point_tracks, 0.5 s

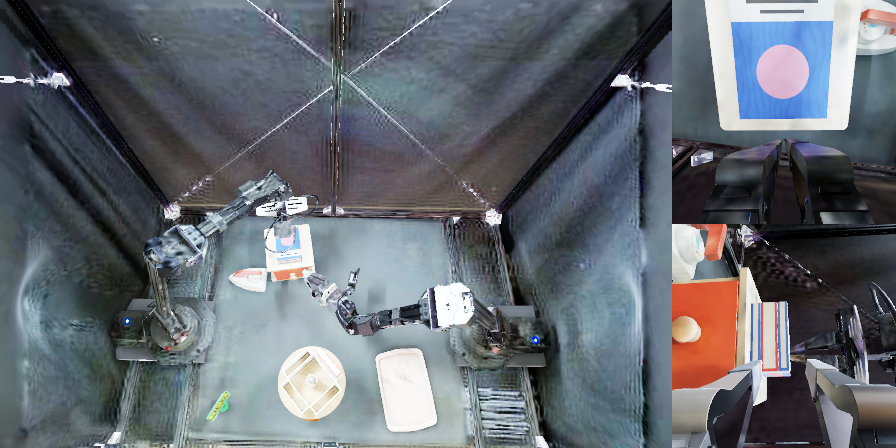R -90 155 1156, -68 -65 33, 4 -49 -87, 31. L -162 -10 1222, -2 47 88, -99 12 -8, 0. Camera 1256, 2 -44 -90
0: (333.2, 304.1, 1.116)
1: (306.6, 278.4, 1.179)
2: (306.1, 272.2, 1.134)
10: (281.2, 201.2, 1.116)
11: (282.2, 221.2, 1.222)
12: (288.4, 220.4, 1.223)

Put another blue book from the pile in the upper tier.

0: (328.7, 301.5, 1.120)
1: (302.1, 275.7, 1.180)
2: (301.0, 270.1, 1.133)
10: (281.1, 201.2, 1.116)
11: (282.2, 221.2, 1.222)
12: (288.4, 220.4, 1.223)
